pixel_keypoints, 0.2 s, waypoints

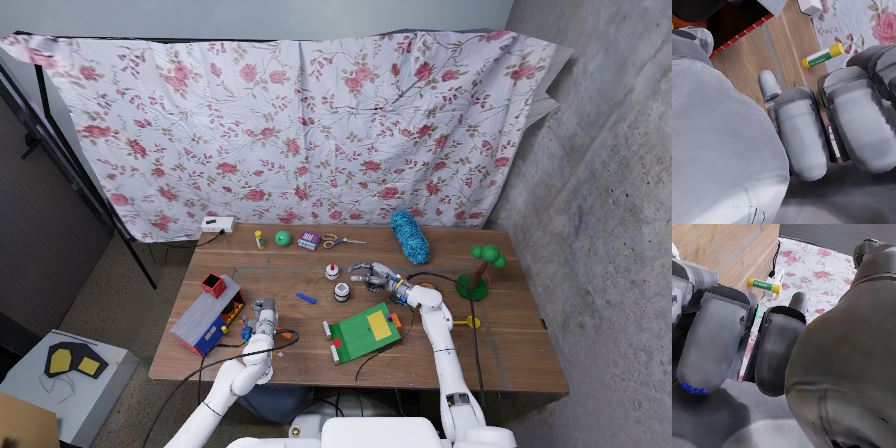R 57 186 1213, -98 19 -9, 14 24 -96, 46, tips -62 -140 231, -59 -196 231, -26 -143 131, -7 -150 124, 12 -154 121. L -305 306 1197, -83 -15 54, 49 -65 57, 42, tips -57 139 228, -57 193 228, -20 146 129, -1 149 124, 18 153 119. Camera 1251, 0 -66 -75

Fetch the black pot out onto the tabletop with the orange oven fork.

R548567500514571504518584496t500499500i500501500m500500500r500500500 L443648501425628505415645511
